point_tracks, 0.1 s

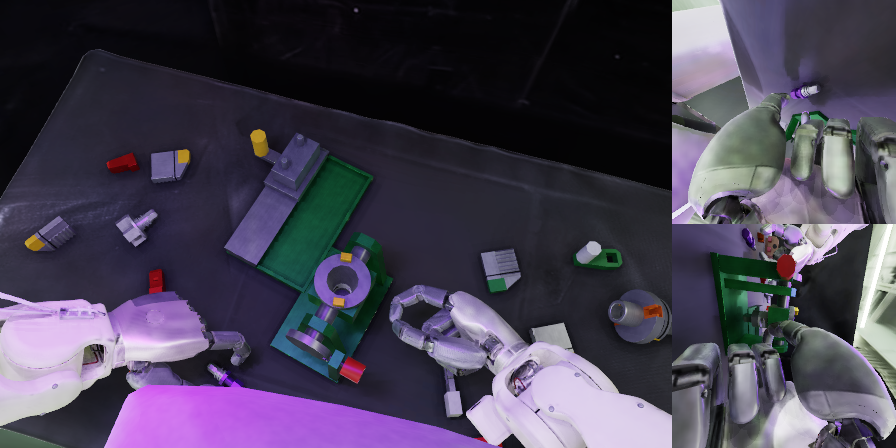R 69 119 710, -98 0 21, -19 42 -89, 0, tips -35 -93 188, -35 -95 192, -21 -75 99, -2 -79 92, 15 -87 82. L -149 194 737, 36 60 71, 60 -74 32, 35, tips -48 75 198, -46 119 199, -20 75 102, 0 77 95, 19 83 84. Camera 796, 0 -40 -92
0: (490.4, 322.6, 0.684)
1: (391.9, 314.4, 0.718)
2: (390.3, 323.5, 0.701)
3: (-0.035, -0.093, 0.188)
4: (-0.035, -0.095, 0.192)
5: (-0.021, -0.075, 0.099)
6: (-0.002, -0.079, 0.092)
7: (0.015, -0.087, 0.082)
10: (168.0, 330.3, 0.651)
11: (234.8, 356.1, 0.746)
12: (207.0, 390.8, 0.728)
13: (-0.048, 0.075, 0.198)
14: (-0.046, 0.119, 0.199)
15: (-0.020, 0.075, 0.102)
16: (0.000, 0.077, 0.095)
17: (0.019, 0.083, 0.084)

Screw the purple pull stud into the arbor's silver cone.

0: (490.4, 322.5, 0.684)
1: (391.9, 314.3, 0.718)
2: (390.2, 323.4, 0.701)
10: (168.1, 332.6, 0.653)
11: (235.2, 357.3, 0.748)
12: (206.4, 393.3, 0.730)
13: (-0.048, 0.076, 0.198)
